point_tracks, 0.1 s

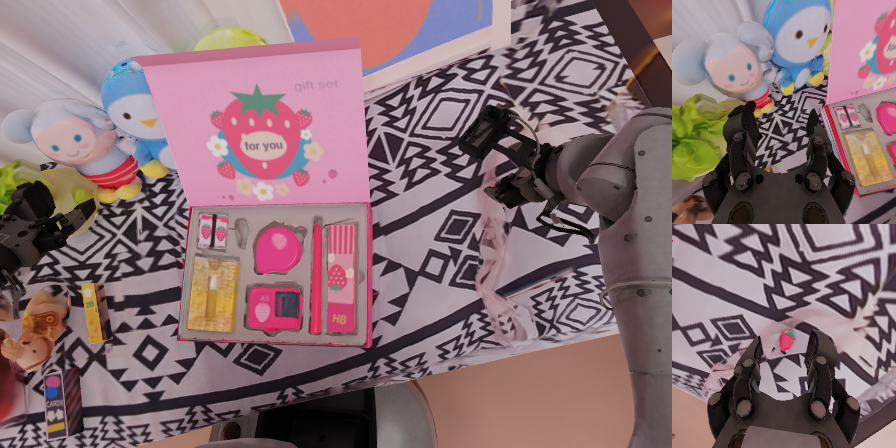R 265 -74 648, -18 -7 98, 64 -77 6, 60. L -401 -35 611, 30 -65 70, 95 22 -21, 65. Camera 705, -16 -21 -96
0: (556.3, 173.5, 0.530)
1: (487.4, 196.7, 0.645)
2: (518.2, 158.2, 0.650)
10: (-1.6, 257.3, 0.528)
11: (92.1, 206.6, 0.603)
12: (45.7, 194.7, 0.620)

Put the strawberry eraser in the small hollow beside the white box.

0: (554.8, 175.2, 0.536)
1: (486.6, 196.7, 0.652)
2: (517.7, 159.4, 0.656)
10: (-1.5, 257.3, 0.528)
11: (92.5, 206.6, 0.603)
12: (45.4, 194.6, 0.620)
